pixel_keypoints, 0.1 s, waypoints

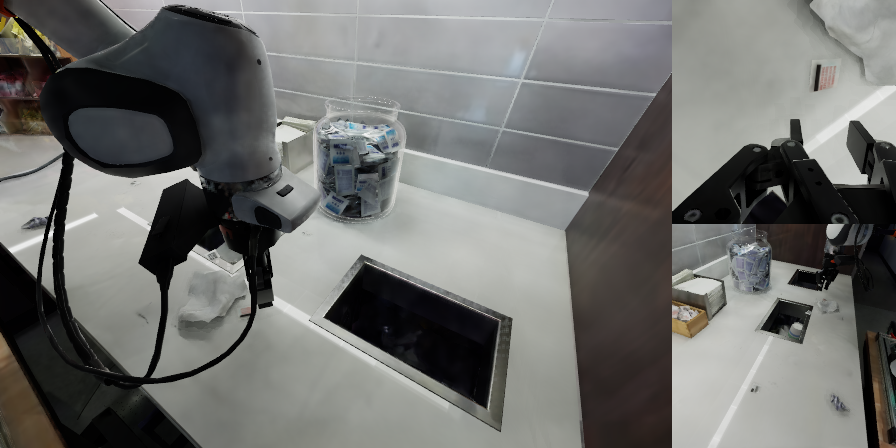R -114 105 430, -4 79 61, -29 -60 75, 39. Camera 399, 3 -80 -60

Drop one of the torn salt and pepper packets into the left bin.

R398518502414626502413586495
